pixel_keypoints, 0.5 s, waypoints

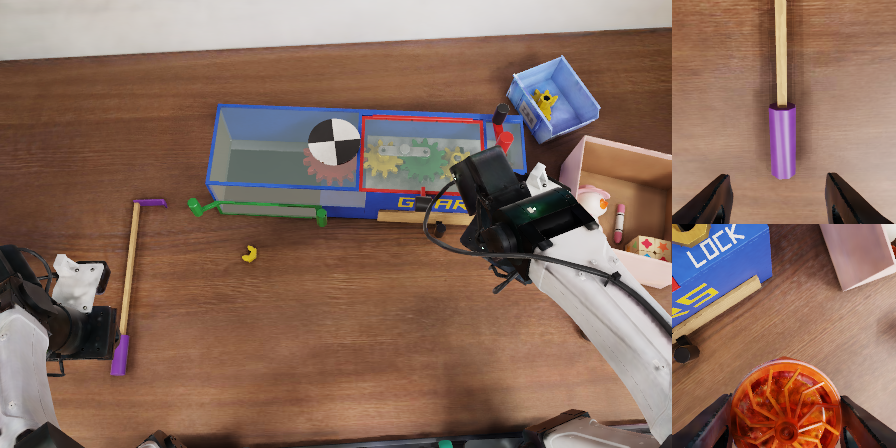R 238 28 777, 27 6 96, 80 53 -26, 51. L -339 163 798, 2 27 96, 100 -3 -1, 45. Camera 885, -1 -37 -93

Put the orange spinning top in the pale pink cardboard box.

R720488503705482497735529496 L224658501290669500242671500
